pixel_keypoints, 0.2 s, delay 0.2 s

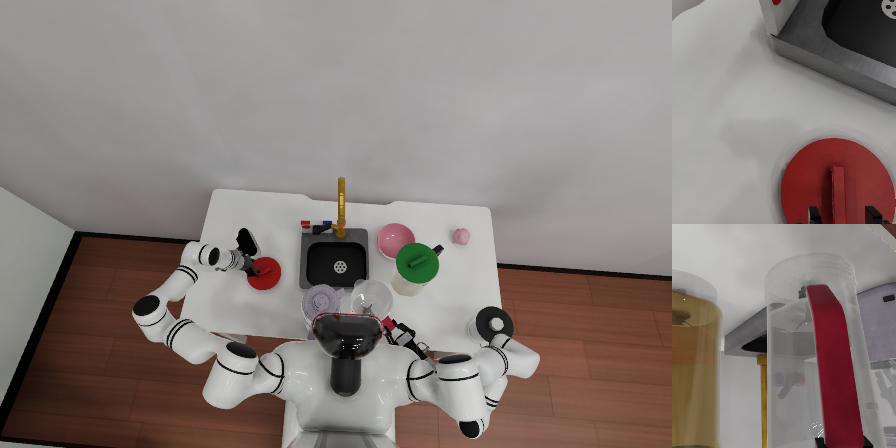R 172 320 1102, -57 -61 56, -81 53 -25, 26. L -298 155 1293, 20 22 95, 48 83 -29, 40. Camera 1345, 0 -42 -91

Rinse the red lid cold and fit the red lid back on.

R587710488568652492551673486 L399562505419583499412559506
